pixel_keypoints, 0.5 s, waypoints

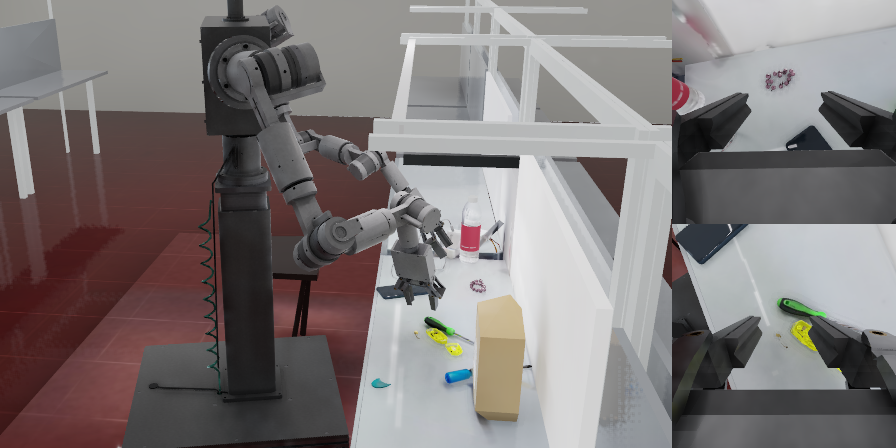R 221 201 1913, 21 71 67, 88 15 -44, 53. L 324 79 2185, 58 81 9, -32 33 -89, 74. Base. Camera 936, 0 -94 -34

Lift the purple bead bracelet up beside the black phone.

R576567509564608510595613515 L587491500607549500613532500 B500500500
